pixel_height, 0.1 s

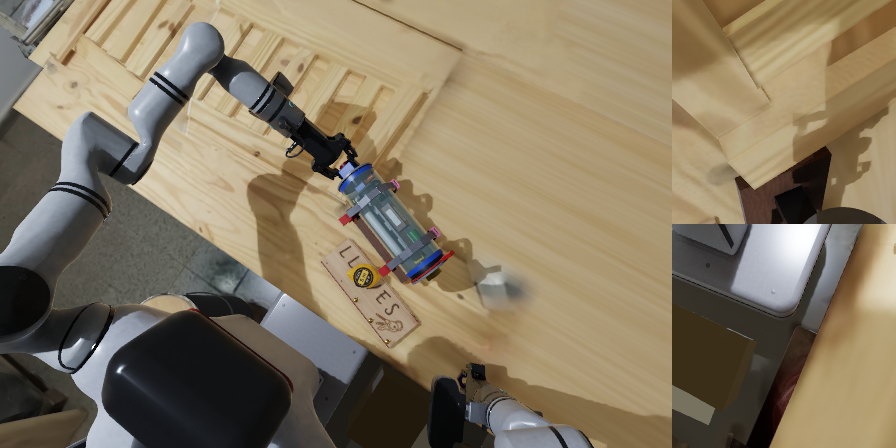R 183 743 -169, 0 100 0, 14 0 99, 27. L -43 649 244, 66 64 -40, 73 -42 54, 32. Camera 763, -10 97 20, 99 10 0

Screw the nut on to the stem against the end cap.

R471380041507498503473 L348169114500500500468
